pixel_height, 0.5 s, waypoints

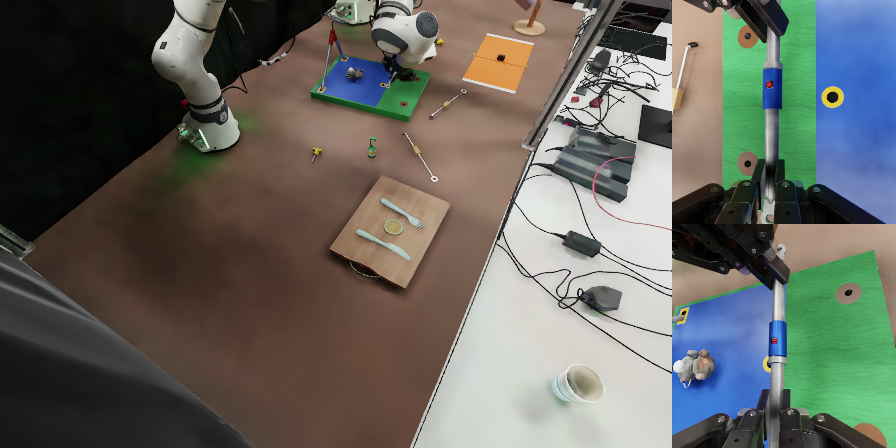R 195 733 1160, -12 80 59, 85 39 -35, 11. L 242 724 1283, 18 95 -27, -88 28 39, 11. Camera 845, -2 83 56, 100 2 0

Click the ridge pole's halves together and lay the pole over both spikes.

R393077112500500500489 L403056121501500500516
